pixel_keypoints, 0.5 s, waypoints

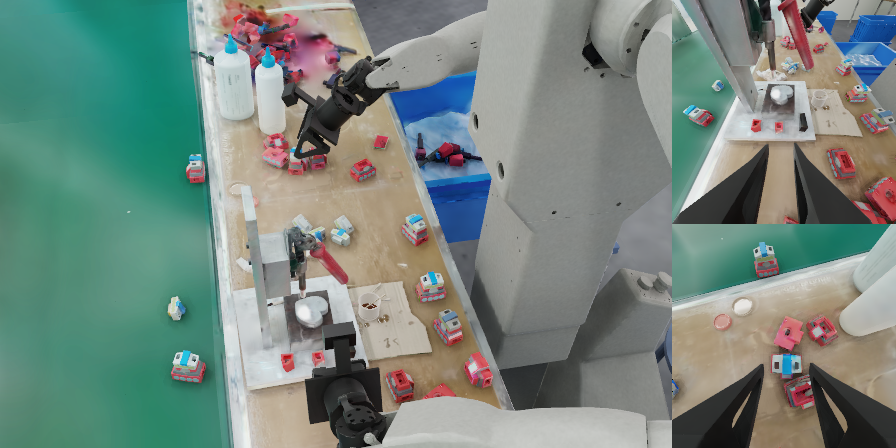R -71 -162 1528, -61 50 61, 13 -70 71, 52. L -4 211 1095, -17 -26 95, 98 -13 14, 29. Camera 1027, 0 -71 -71

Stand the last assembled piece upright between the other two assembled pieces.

R498337507460406505465371508 L513774500514710500481718500
